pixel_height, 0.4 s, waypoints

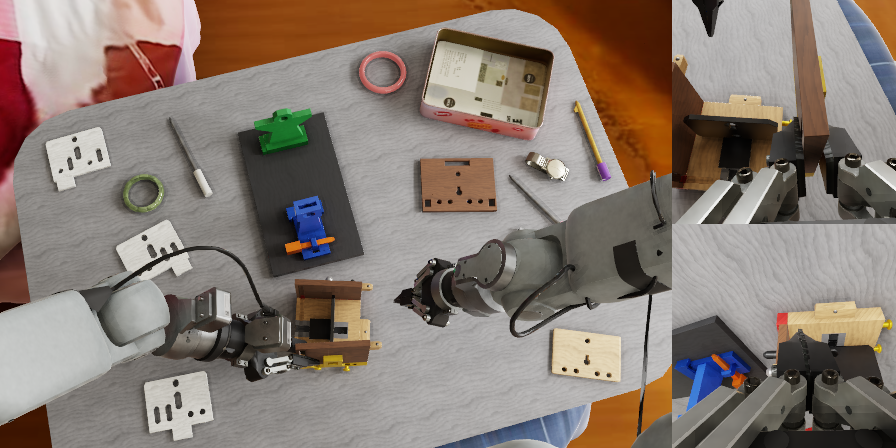R 92 1140 272, -47 88 9, -14 3 -99, 0. L -31 1101 181, 69 72 -5, 6 -12 -99, 9. Camera 1254, 0 95 33, 100 0 0

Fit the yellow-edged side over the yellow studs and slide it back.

R374318094478505498500 L313376099511510497491
